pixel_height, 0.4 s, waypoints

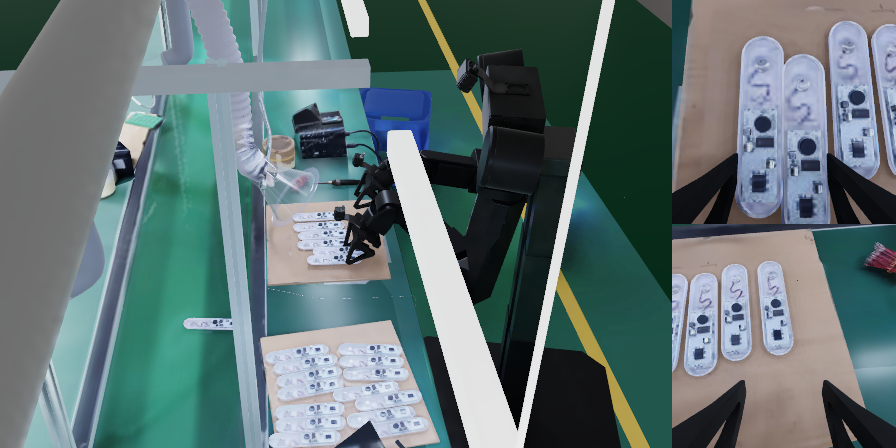R 61 1156 1811, -70 71 4, 5 -1 100, 59. L 33 1194 1616, -56 83 -3, -7 -2 100, 66. Camera 1213, 0 56 83, 100 0 0

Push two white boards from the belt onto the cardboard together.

R358199057499499500501 L350254012499501500515
